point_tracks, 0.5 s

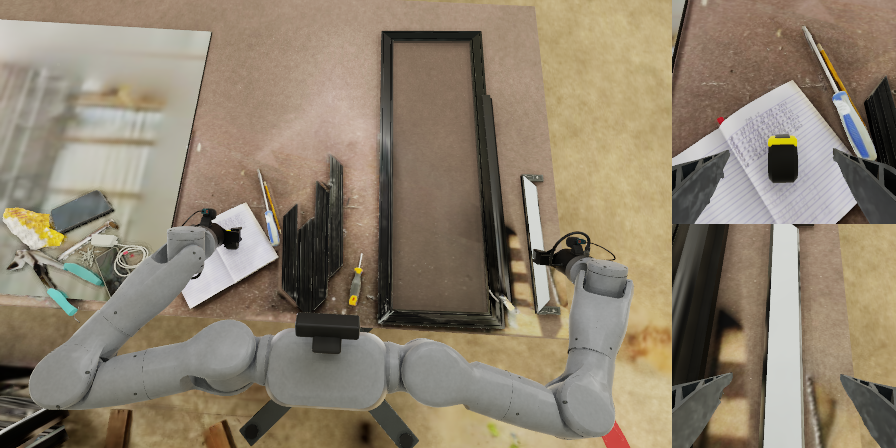R 621 80 1155, 2 -23 97, 100 4 -1, 82. L -316 20 1110, 3 -16 99, 100 5 -2, 82. Camera 1202, 0 -29 -96
0: (572.1, 264.9, 1.038)
1: (531.6, 250.7, 1.156)
2: (566.8, 252.1, 1.155)
10: (208.6, 240.0, 0.992)
11: (241.3, 232.2, 1.109)
12: (205.2, 230.4, 1.111)

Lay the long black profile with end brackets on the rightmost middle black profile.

0: (561.4, 255.0, 1.082)
1: (524.8, 242.4, 1.199)
2: (555.3, 243.4, 1.199)
10: (208.5, 239.9, 0.992)
11: (241.4, 232.1, 1.109)
12: (205.0, 230.4, 1.111)
